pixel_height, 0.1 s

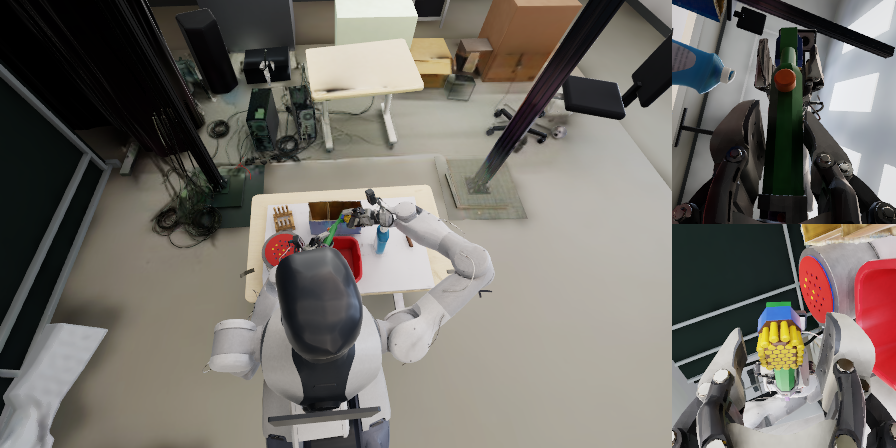R 39 1033 604, -92 34 20, 30 93 -19, 56. L -31 1039 522, 67 -2 74, -29 -93 24, 28. Camera 1294, 0 87 49, 100 0 0

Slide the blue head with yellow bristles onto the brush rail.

R345217261500500500458 L328236255500500500472
